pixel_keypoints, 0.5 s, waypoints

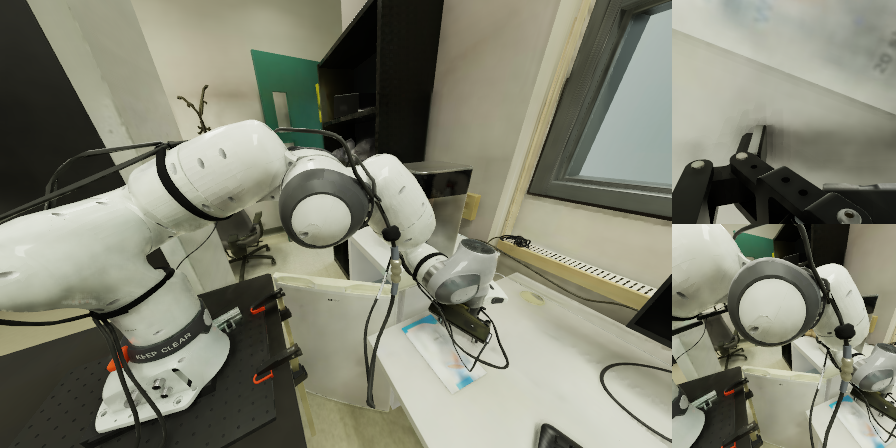R 392 347 611, 15 87 47, -65 -27 71, 88. Camera 642, -7 -90 -42

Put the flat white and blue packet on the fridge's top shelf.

R615630472628685476591652470
